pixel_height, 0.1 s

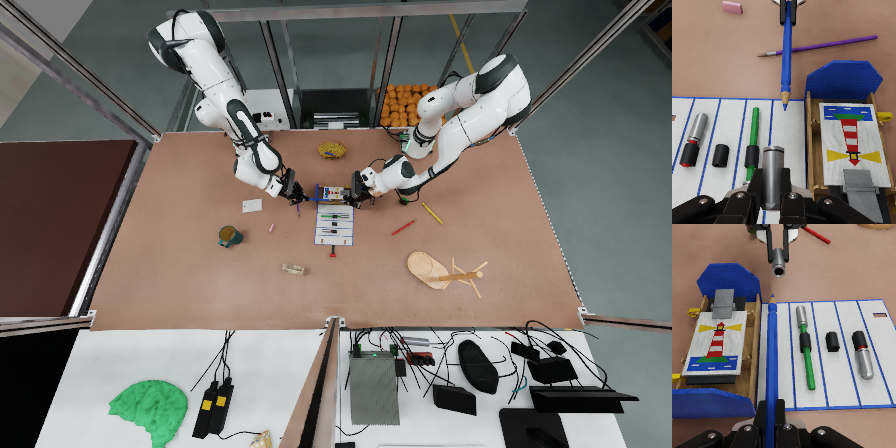R -174 912 463, 70 72 -4, -6 1 -100, 10. L 35 906 445, -63 78 2, 4 0 100, 17. Camera 1039, -2 94 33, 100 2 0

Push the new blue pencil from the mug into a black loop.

R310199129499499499490 L347201132500500500483
